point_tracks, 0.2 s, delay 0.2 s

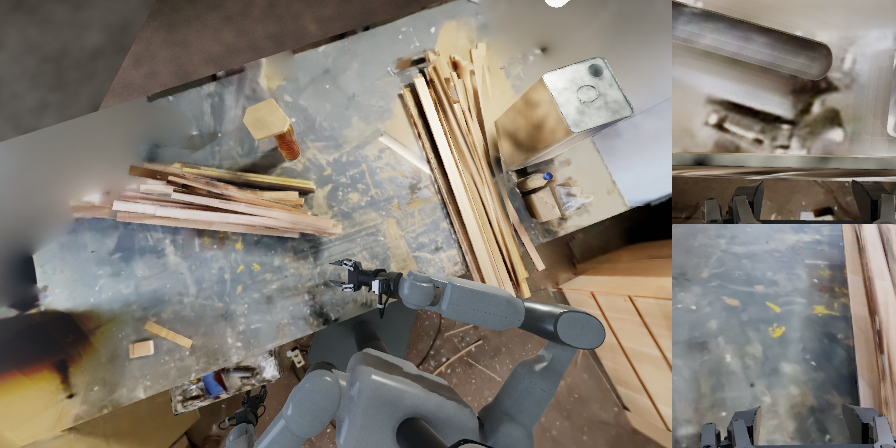R -14 163 935, -76 -2 65, -1 -100 -4, 58. L -363 741 1275, -11 -15 98, 94 -34 5, 64. Camera 1185, 0 -18 -98
0: (360.9, 277.2, 0.857)
1: (332.0, 283.7, 0.937)
2: (331.7, 260.7, 0.934)
10: (252.3, 405.6, 1.157)
11: (265.8, 381.5, 1.278)
12: (248.5, 388.3, 1.273)

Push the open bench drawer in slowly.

0: (360.9, 277.2, 0.857)
1: (332.0, 283.7, 0.937)
2: (331.7, 260.6, 0.934)
10: (250.2, 398.2, 1.164)
11: (263.7, 374.3, 1.283)
12: (246.2, 381.2, 1.279)
